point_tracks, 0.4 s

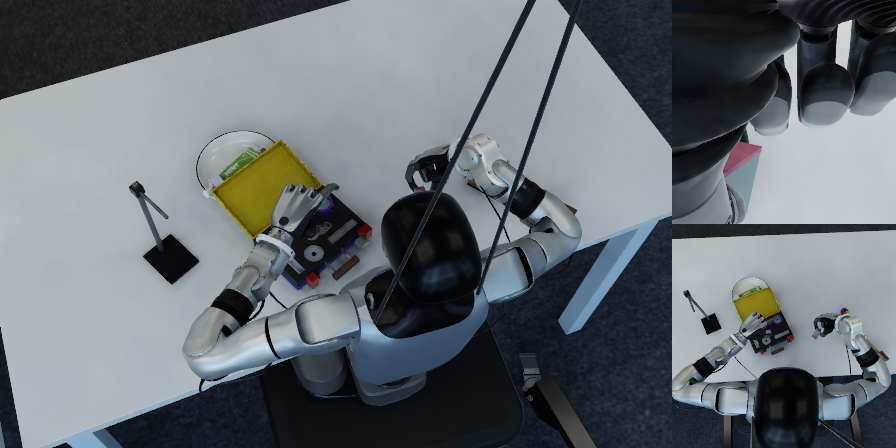R 160 -55 1391, -37 86 34, -64 -51 58, 19, tips -41 77 128, -38 110 128, -32 75 77, -47 78 73, -57 80 60. L -15 -29 1332, 68 1 73, 22 -96 -20, 59, tips 8 63 135, 7 136 131, 14 82 77, 29 84 75, 42 84 66. Camera 1305, 0 -51 -86
0: (450.3, 135.5, 1.350)
1: (430.1, 199.3, 1.380)
2: (415.2, 189.1, 1.402)
3: (-0.041, 0.077, 0.128)
4: (-0.038, 0.110, 0.128)
5: (-0.032, 0.075, 0.077)
6: (-0.047, 0.078, 0.073)
7: (-0.057, 0.080, 0.060)
10: (277.5, 206.2, 1.245)
11: (332.6, 186.3, 1.325)
12: (322.9, 229.1, 1.340)
13: (0.008, 0.063, 0.135)
14: (0.007, 0.136, 0.131)
15: (0.014, 0.082, 0.077)
16: (0.029, 0.084, 0.075)
17: (0.042, 0.084, 0.066)

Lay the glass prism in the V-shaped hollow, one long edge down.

0: (419.5, 136.6, 1.354)
1: (399.5, 200.3, 1.373)
2: (390.2, 195.6, 1.385)
10: (277.5, 206.4, 1.245)
11: (332.9, 185.5, 1.324)
12: (322.8, 230.1, 1.341)
13: (0.009, 0.063, 0.135)
